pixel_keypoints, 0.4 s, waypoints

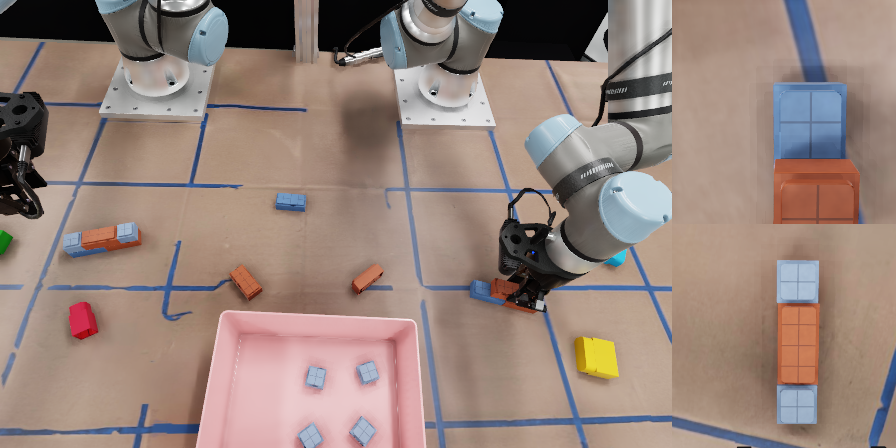R -478 -42 605, -6 49 87, 26 85 -46, 50. L 340 127 723, -6 49 87, 24 -84 49, 32. Camera 714, 6 -49 -87

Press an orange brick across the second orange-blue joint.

R148386500204437498200486502 L709565508676594496676608518
